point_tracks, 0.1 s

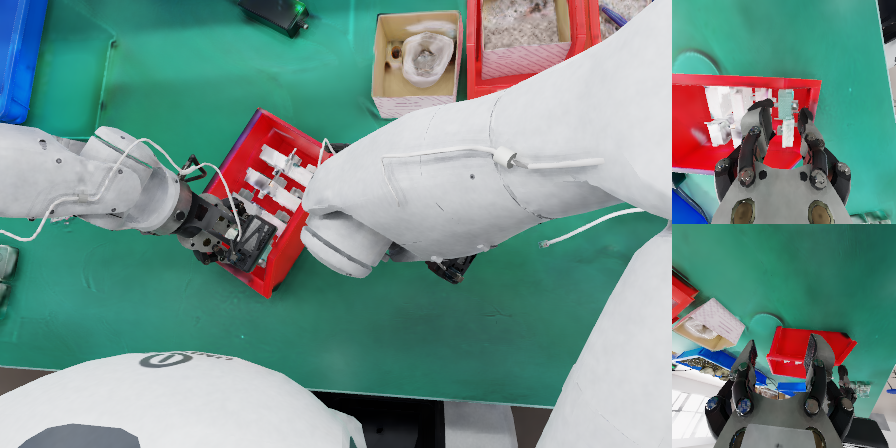R 61 -10 724, 18 1 98, -52 85 9, 70. L -129 32 808, 54 35 77, -50 87 -5, 32. Camera 850, -23 -22 -95
0: (371.9, 214.6, 0.606)
1: (399.7, 187.7, 0.720)
2: (364.2, 245.6, 0.728)
10: (189.1, 216.7, 0.716)
11: (240.5, 260.9, 0.807)
12: (258.2, 230.4, 0.809)

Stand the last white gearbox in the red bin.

0: (371.9, 214.6, 0.606)
1: (399.7, 187.8, 0.720)
2: (364.2, 245.7, 0.728)
10: (159.2, 210.1, 0.689)
11: (216.3, 255.8, 0.782)
12: (236.0, 220.6, 0.782)
